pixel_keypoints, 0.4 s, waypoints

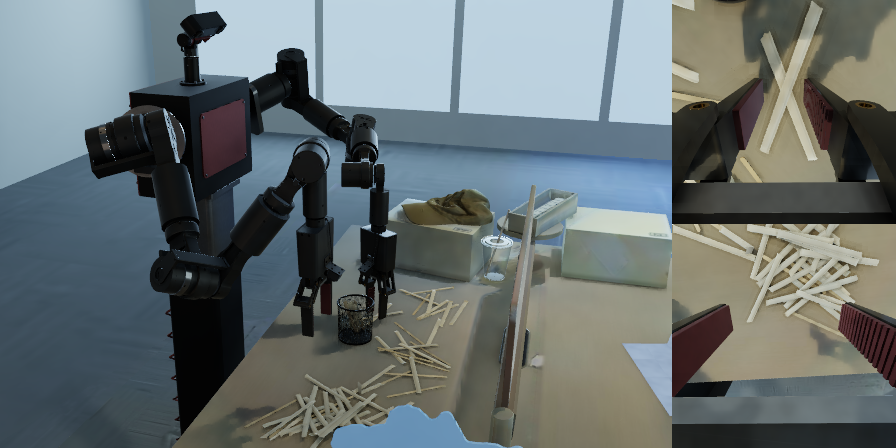R -37 203 1497, 1 93 36, -36 34 -87, 86. L 103 221 1908, -1 94 33, -65 -26 71, 36. Camera 885, 0 -94 -34

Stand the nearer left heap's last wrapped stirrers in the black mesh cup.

R481569500 L540567501531625502548638500
